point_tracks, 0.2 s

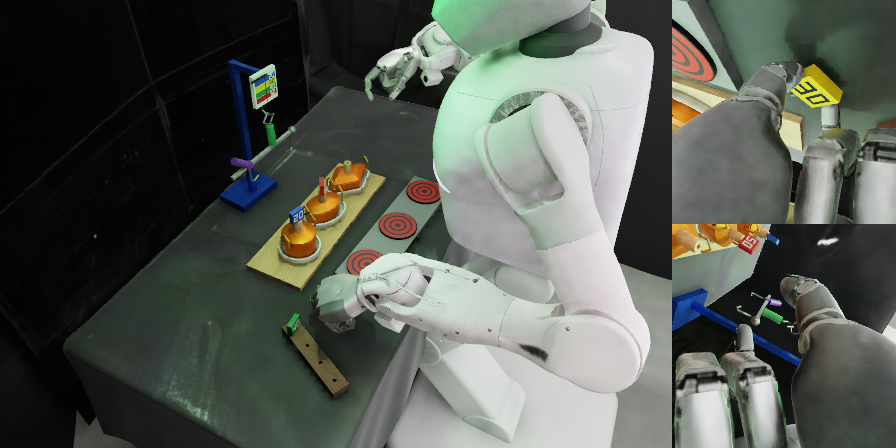R 118 -320 1305, -28 92 -29, 84 9 -53, 45, tips -48 -69 200, -46 -124 200, -24 -79 95, -4 -82 90, 15 -87 80. L -4 175 1069, -6 49 87, -98 16 -15, 31, tips -47 77 196, -46 119 197, -25 78 98, -4 80 93, 15 85 83. Camera 870, -2 -73 -68
0: (394.2, 58.1, 1.340)
1: (371.3, 97.8, 1.322)
2: (394.2, 96.7, 1.288)
3: (-0.048, -0.069, 0.200)
4: (-0.046, -0.124, 0.200)
5: (-0.024, -0.079, 0.095)
6: (-0.004, -0.082, 0.090)
7: (0.015, -0.087, 0.080)
10: (337.7, 286.1, 0.965)
11: (322.2, 310.7, 1.065)
12: (346.2, 306.2, 1.073)
13: (-0.047, 0.077, 0.196)
14: (-0.046, 0.119, 0.197)
15: (-0.025, 0.078, 0.098)
16: (-0.004, 0.080, 0.093)
17: (0.015, 0.085, 0.083)

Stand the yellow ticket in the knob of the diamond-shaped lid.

0: (394.2, 58.1, 1.340)
1: (370.8, 97.8, 1.323)
2: (394.9, 96.6, 1.287)
3: (-0.048, -0.070, 0.200)
4: (-0.045, -0.124, 0.200)
6: (-0.004, -0.081, 0.090)
10: (336.5, 277.2, 0.949)
11: (328.3, 301.7, 1.052)
12: (337.9, 300.0, 1.055)
